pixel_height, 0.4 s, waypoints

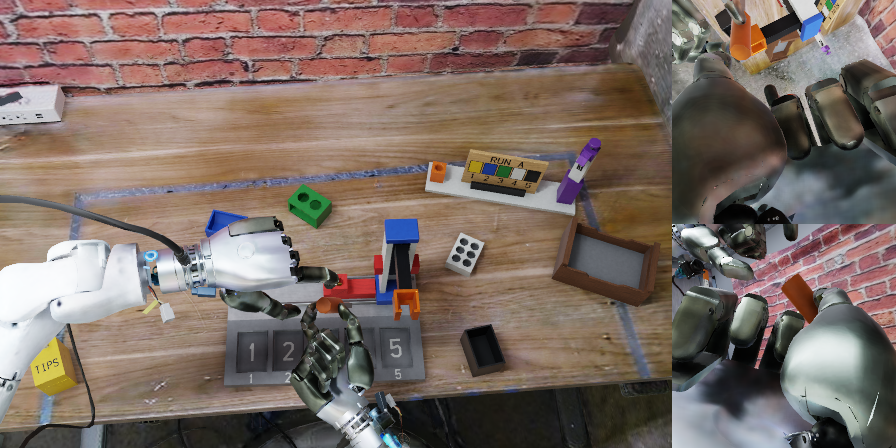R -6 872 367, 5 -63 78, 93 -25 -26, 20, tips 2 -146 243, 2 -174 245, 12 -136 156, 36 -137 149, 50 -146 133. L -37 805 355, 46 88 13, 76 -47 45, 47, tips -45 143 231, -43 200 228, -16 150 130, 6 152 125, 21 164 111. Camera 1134, 0 87 50, 100 0 0

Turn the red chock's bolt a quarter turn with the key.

R332306262500500500484t500500500i500500500 L321303294501498500502t500501500i500499500l500500500
